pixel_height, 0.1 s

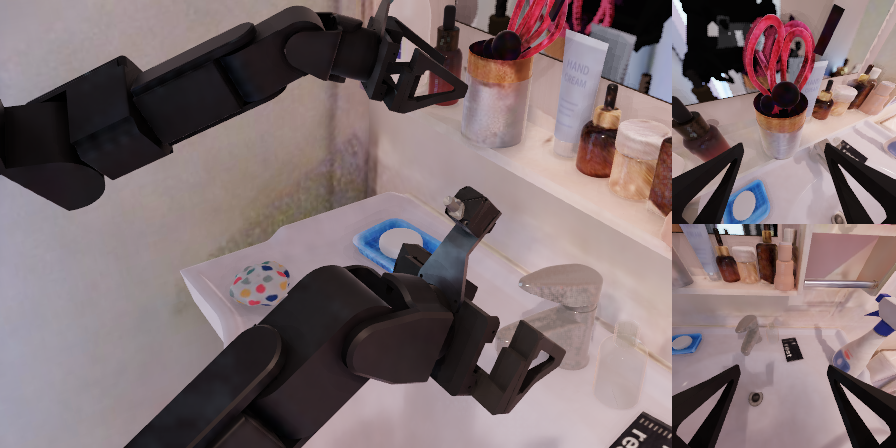R 138 404 506, 78 39 48, 53 -3 -85, 99. L 123 321 850, 95 28 14, 15 -1 -99, 91. Camera 636, 0 52 85, 100 0 0

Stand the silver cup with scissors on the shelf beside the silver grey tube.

R506321235 L425064325501498501502
